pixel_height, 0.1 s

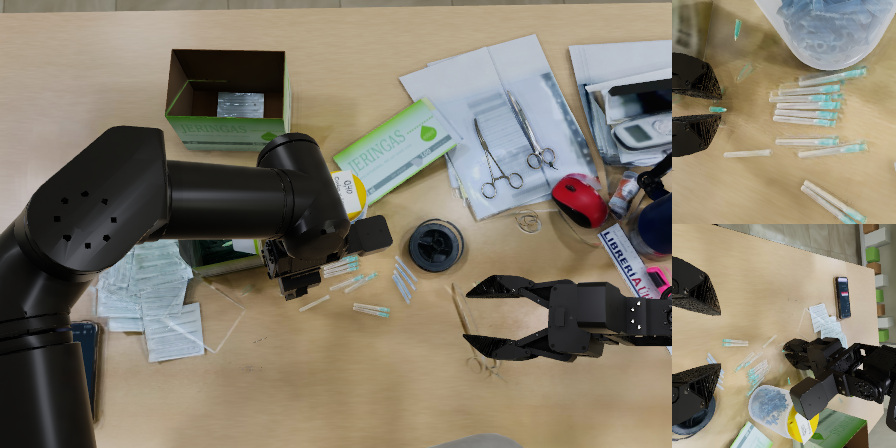R 182 787 70, -76 64 10, 13 0 99, 49. L -82 949 142, -16 99 -4, 29 1 -96, 13. Camera 967, 0 97 24, 100 0 0

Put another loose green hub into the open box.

R471316179500500500501 L286283014499500501487
